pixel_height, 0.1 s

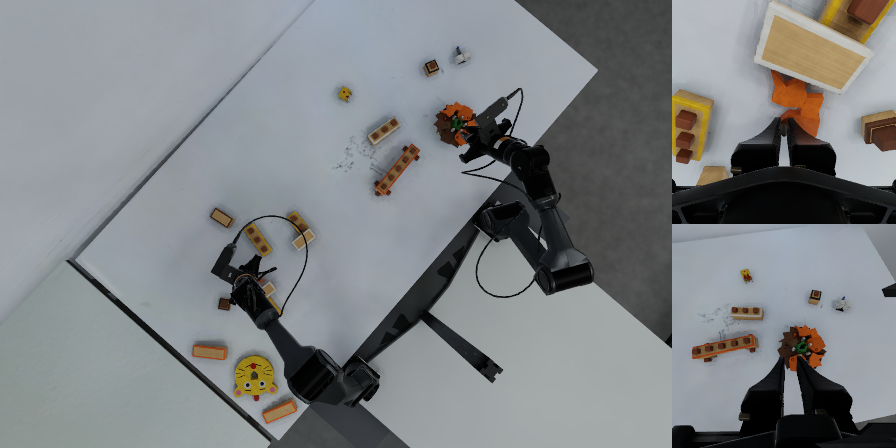R 328 1171 277, -36 82 44, 77 0 63, 15. L -263 1318 -86, -24 96 13, -48 0 -88, 6. Camera 1340, 0 100 4, 100 0 0

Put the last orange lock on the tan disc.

R468133169500500500500 L249269049498508498494
